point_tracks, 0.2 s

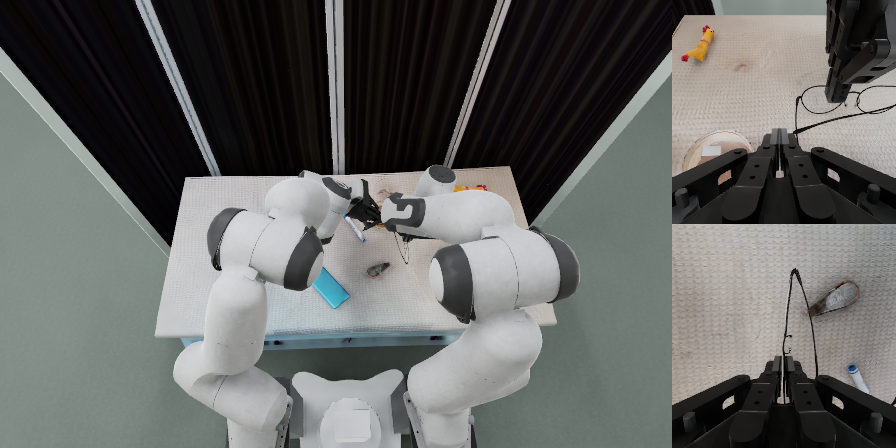R 228 41 1265, -11 51 86, -99 -4 -10, 4. L 153 -16 1298, 79 31 53, 0 86 -51, 1. Camera 1240, -2 -50 -87
0: (418.5, 217.3, 1.162)
1: (411.5, 237.2, 1.266)
2: (404.0, 236.9, 1.263)
10: (354.7, 206.5, 1.235)
11: (383.1, 221.7, 1.292)
12: (382.7, 216.2, 1.303)

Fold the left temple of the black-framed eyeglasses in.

0: (418.4, 217.4, 1.162)
1: (410.8, 237.2, 1.266)
2: (404.6, 237.0, 1.264)
10: (357.0, 221.4, 1.205)
11: (385.8, 236.2, 1.263)
12: (385.5, 230.7, 1.273)
